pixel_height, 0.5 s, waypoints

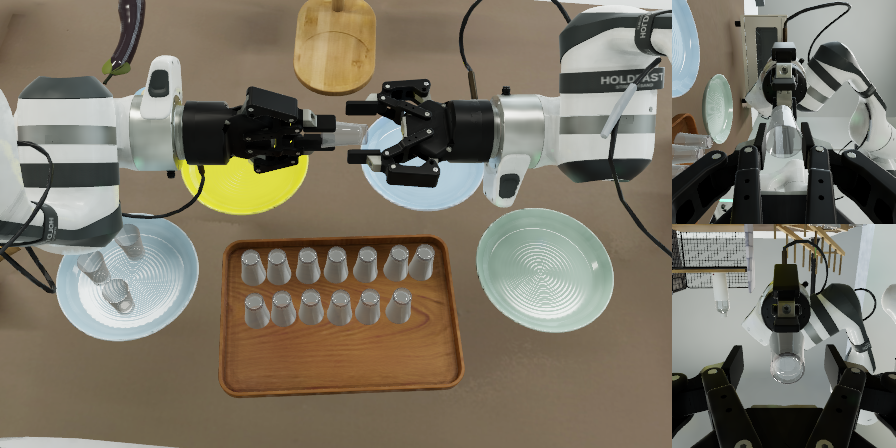R 34 657 491, -100 0 -2, 2 0 -100, 68. L 3 657 488, 100 1 2, 1 -100 0, 33. Camera 850, 2 87 49, 100 -2 0

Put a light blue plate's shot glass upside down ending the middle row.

R352133194500500500432 L325133194500500500467
